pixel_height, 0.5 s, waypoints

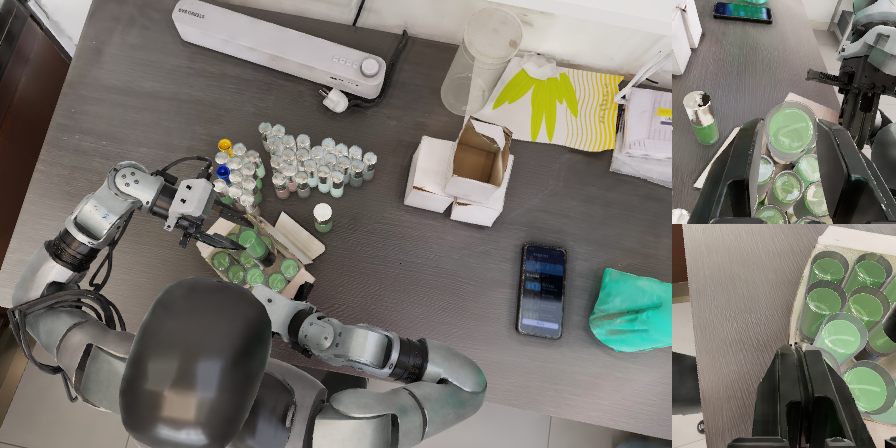R -122 873 79, -71 60 37, 46 0 89, 0. L -133 792 166, 87 37 -34, -31 -14 -94, 29. Camera 975, 0 97 23, 100 0 0

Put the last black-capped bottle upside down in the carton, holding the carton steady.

R255302090500499500500 L245239170498500498481
